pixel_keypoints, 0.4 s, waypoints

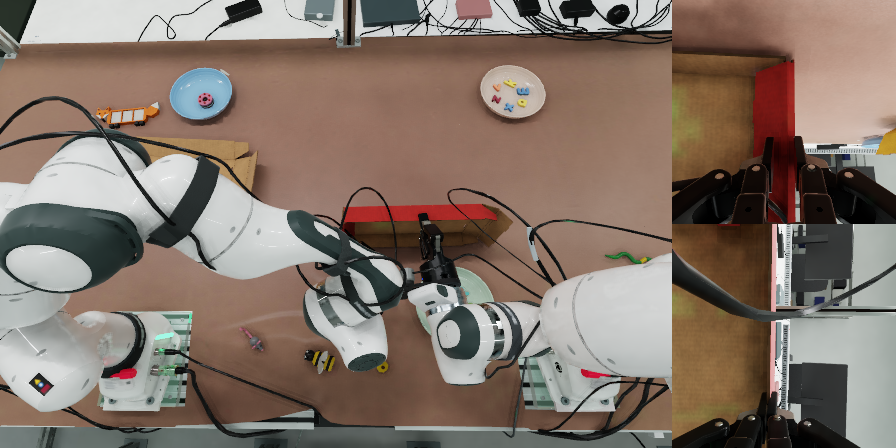R 206 -12 818, -12 -87 48, -3 -48 -88, 4. L 25 39 889, -9 -57 82, -99 12 -3, 18. Camera 938, -2 -33 -94

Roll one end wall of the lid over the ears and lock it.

R600565502585497500587492508 L514569495503522496515520495
